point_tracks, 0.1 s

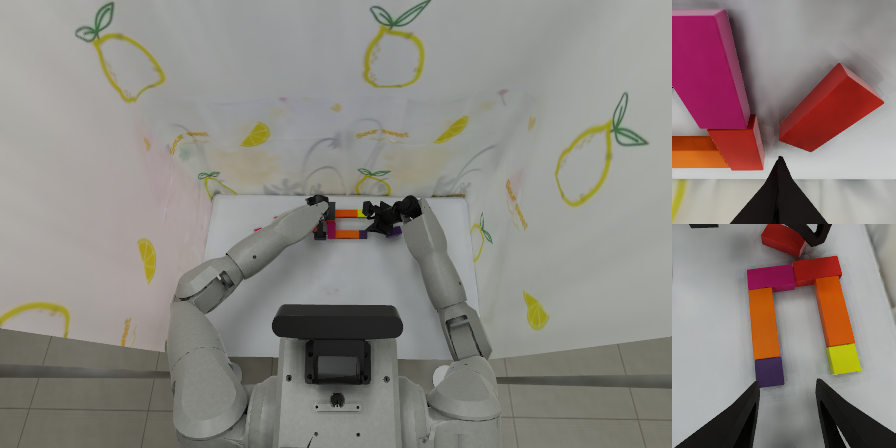R 120 0 1325, -61 24 76, 14 -91 40, 44. L -51 -41 1385, 2 6 100, -100 -1 2, 0. Camera 1290, -1 -39 -92
0: (393.4, 215.3, 1.234)
1: (368.4, 232.0, 1.312)
2: (370.2, 216.0, 1.338)
10: (320.4, 209.9, 1.266)
11: (319.8, 213.1, 1.386)
12: (325.1, 213.2, 1.385)

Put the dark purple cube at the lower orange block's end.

0: (393.4, 214.4, 1.231)
1: (368.5, 231.2, 1.310)
2: (370.4, 215.0, 1.336)
10: (319.8, 208.1, 1.264)
11: (319.4, 211.3, 1.384)
12: (324.7, 211.4, 1.384)
